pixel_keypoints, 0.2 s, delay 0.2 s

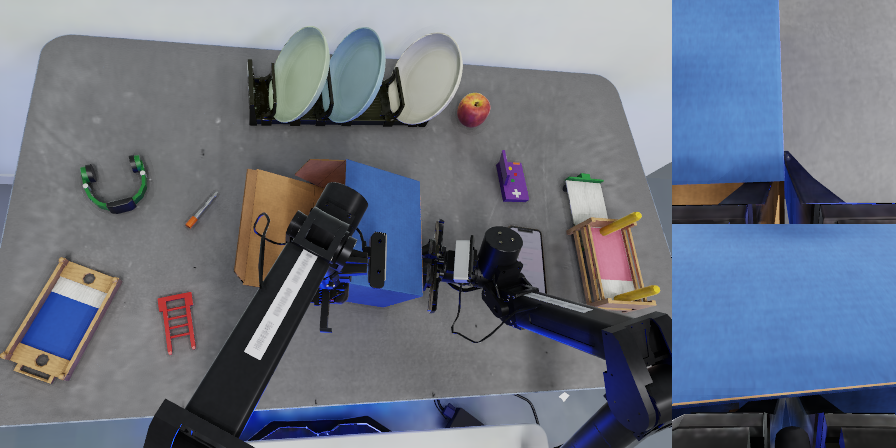R 106 65 848, -98 -13 12, 17 -91 38, 0. L -4 100 750, 12 38 92, -6 93 -37, 3. Camera 860, 17 -35 -92

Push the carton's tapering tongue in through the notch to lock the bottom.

R644570502578566508579550508 L489559506500600505501585503
